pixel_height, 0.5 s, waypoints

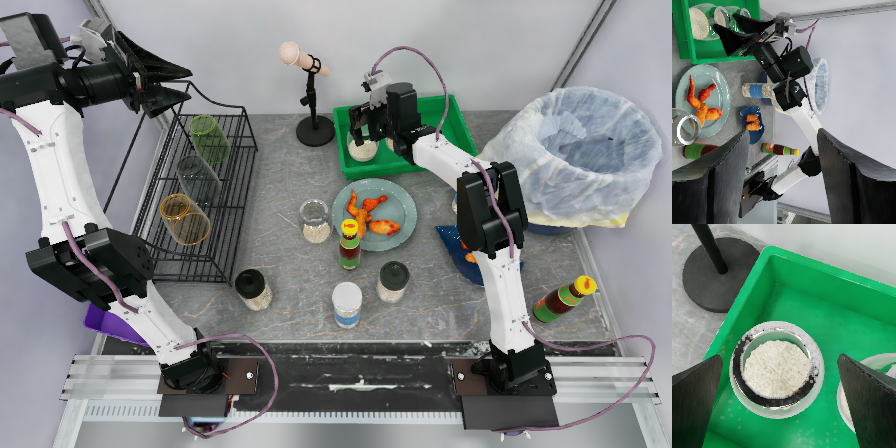R 60 735 728, -46 39 79, 86 0 50, 87. L -282 440 539, 69 30 66, 39 -92 1, 48. Camera 860, -2 87 50, 100 3 0

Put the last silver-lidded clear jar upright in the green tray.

R367109188496502499501 L181083420500500500499
